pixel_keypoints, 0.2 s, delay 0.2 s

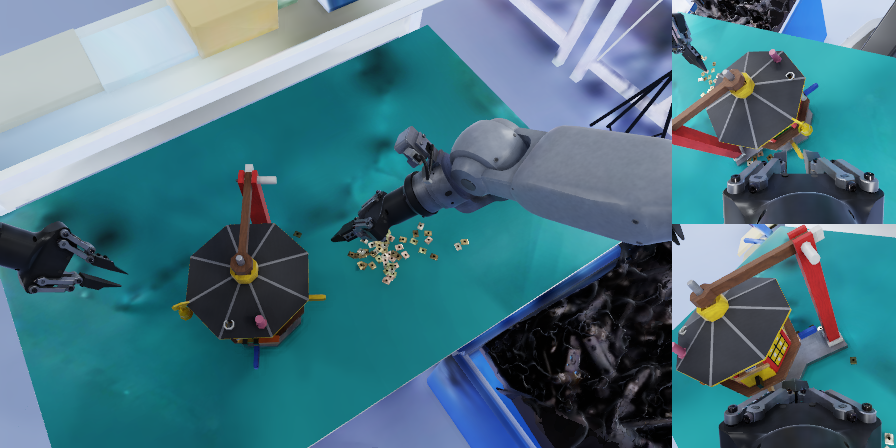R -1 26 802, -70 38 61, 26 -66 71, 0. L -312 77 676, 54 34 77, -45 89 -8, 19. Camera 906, 0 -45 -89

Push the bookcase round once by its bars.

R559517544500557526503547528 L179559518268602508276568509
